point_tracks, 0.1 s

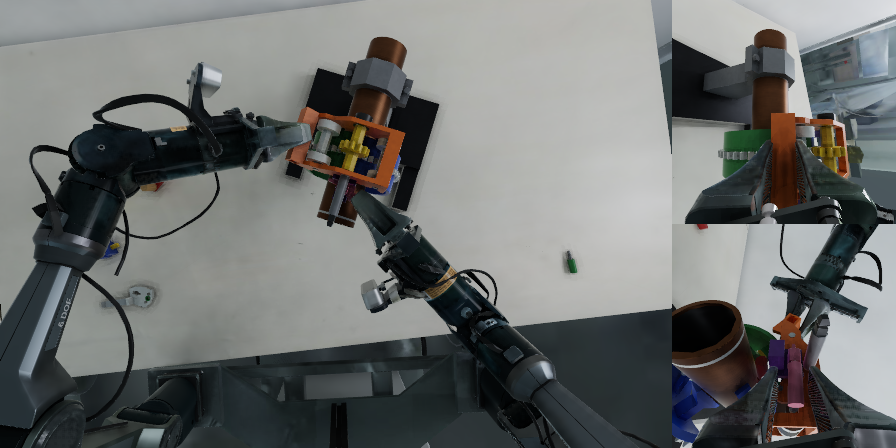R 35 -28 458, -69 -73 3, -5 0 -100, 28. L -52 -121 458, 85 -26 45, 49 13 -86, 20. Camera 696, -1 -2 -100
0: (424.1, 268.4, 0.454)
1: (361.5, 204.0, 0.482)
2: (362.5, 201.8, 0.434)
10: (205.6, 148.7, 0.404)
11: (303.4, 132.3, 0.441)
12: (291.6, 135.3, 0.475)

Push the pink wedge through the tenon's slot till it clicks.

0: (424.5, 267.9, 0.454)
1: (362.8, 202.5, 0.482)
2: (364.2, 200.2, 0.433)
10: (205.5, 148.7, 0.404)
11: (300.2, 133.1, 0.450)
12: (294.3, 134.6, 0.467)
